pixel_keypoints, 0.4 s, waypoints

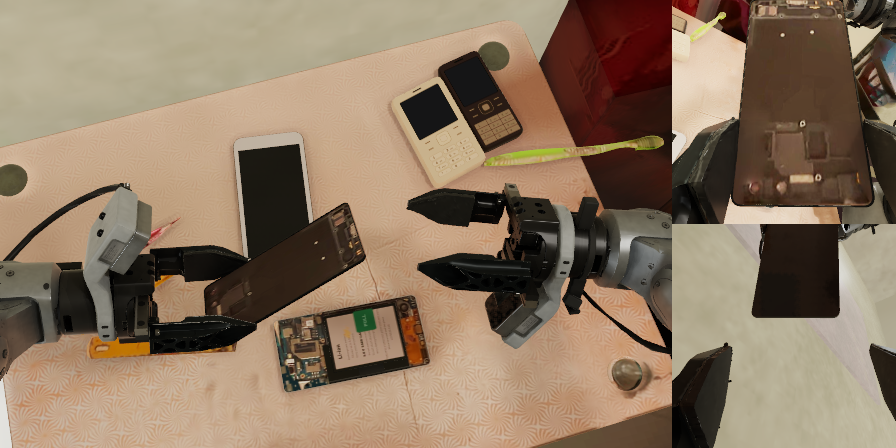R 70 8 582, -100 -8 -5, 0 53 -85, 79. L -77 55 599, 98 -3 20, 18 61 -77, 70. Camera 735, 0 -33 -94

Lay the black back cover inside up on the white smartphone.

R784583496647470549633506532 L273590536418560647389507570
